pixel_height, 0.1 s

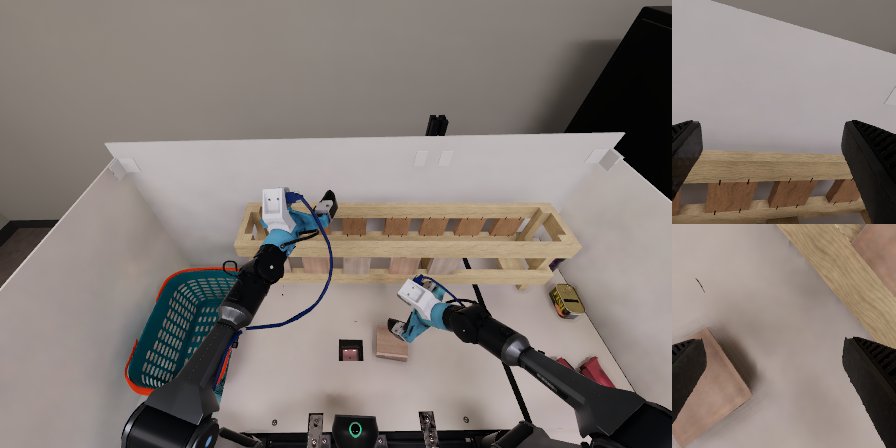R 177 743 362, -35 78 52, 64 -20 74, 94. L -73 471 517, 29 10 95, 93 -27 -25, 94. Camera 1009, -1 74 67, 100 2 0

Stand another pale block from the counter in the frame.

R400312269491482484501 L309198538500500500501
